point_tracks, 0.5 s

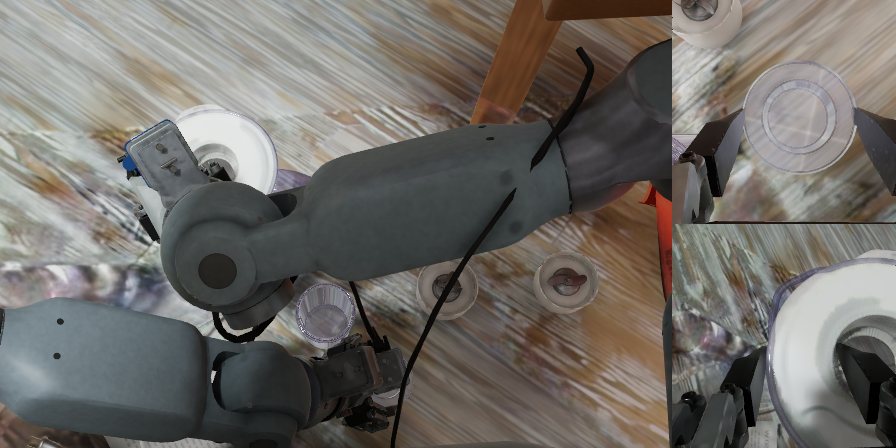R -170 -38 927, -29 -18 94, 84 -52 16, 48. L 61 193 1097, 45 10 89, 29 92 -25, 68. Camera 1218, 0 -28 -96
0: (190.1, 206.9, 0.814)
1: (146.0, 205.1, 0.921)
2: (202.4, 171.5, 0.932)
10: (342.2, 385.9, 0.991)
11: (395.8, 414.2, 1.086)
12: (374.1, 345.6, 1.108)

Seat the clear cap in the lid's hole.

0: (187.4, 202.2, 0.789)
1: (133.7, 206.8, 0.894)
2: (208.8, 162.2, 0.909)
10: (266.6, 383.4, 0.916)
11: (323.5, 416.1, 1.014)
12: (312.5, 349.2, 1.033)
